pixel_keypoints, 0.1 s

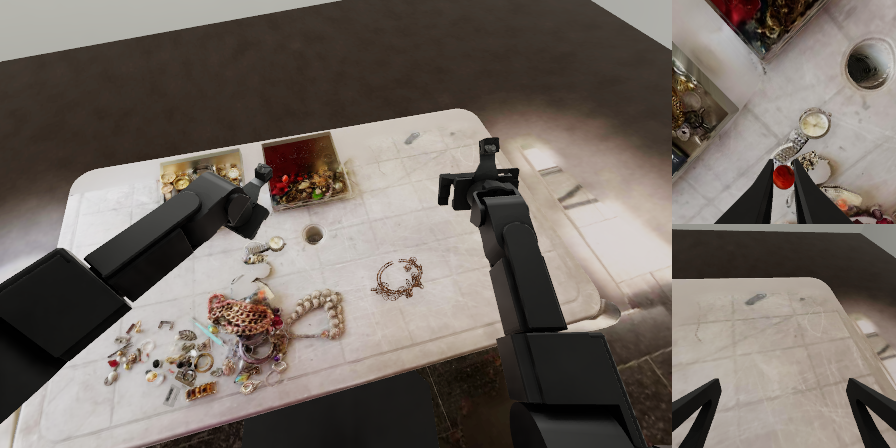R 282 -102 639, 7 -50 86, 99 -6 -11, 99. L -179 3 643, 6 29 96, 87 46 -20, 15. Base. Camera 650, 1 -50 -87

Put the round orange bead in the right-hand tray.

R651466500 L403465516429498514418490512 B500500500
